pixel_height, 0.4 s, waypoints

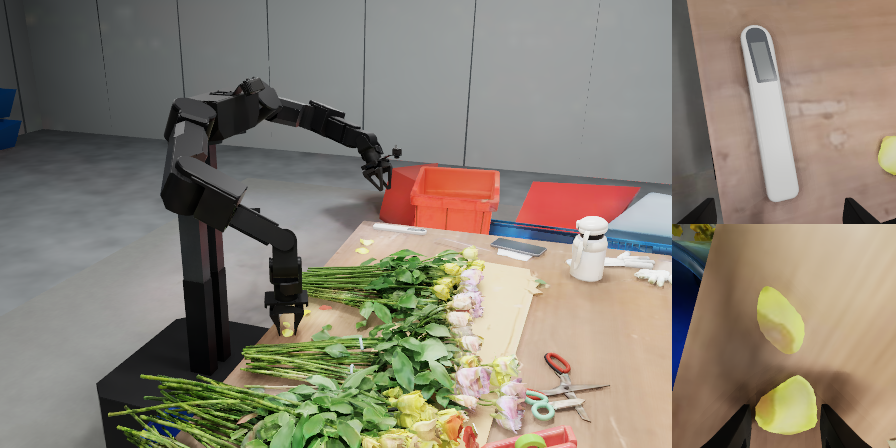R -117 776 1380, 0 100 -1, 100 0 8, 33. L 165 641 2129, 36 85 -38, -49 -17 -85, 59. Camera 788, 0 34 94, 100 0 0

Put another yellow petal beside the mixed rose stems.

R287326022501500500492 L384187147500500500501
